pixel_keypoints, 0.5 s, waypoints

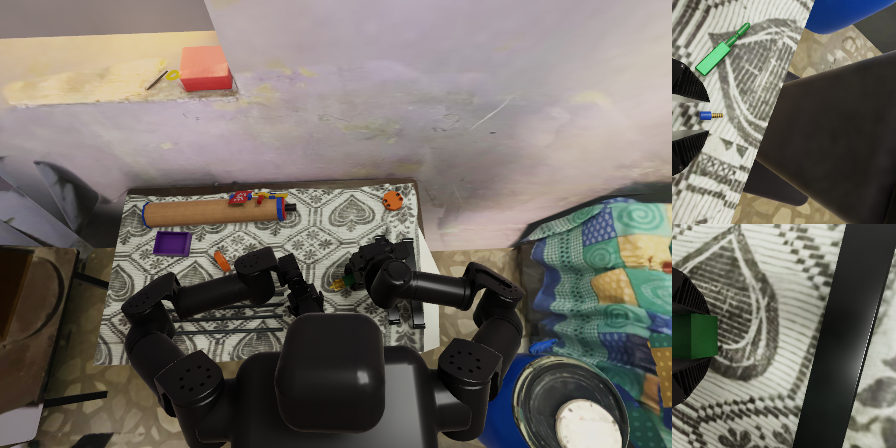R 49 176 1137, -25 43 87, 35 88 -33, 34. L -60 298 1073, 23 75 62, -91 40 -15, 24. Camera 1153, -1 -35 -94

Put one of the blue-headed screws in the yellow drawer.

R527565500513574498517592502 L472623519475665517491652518
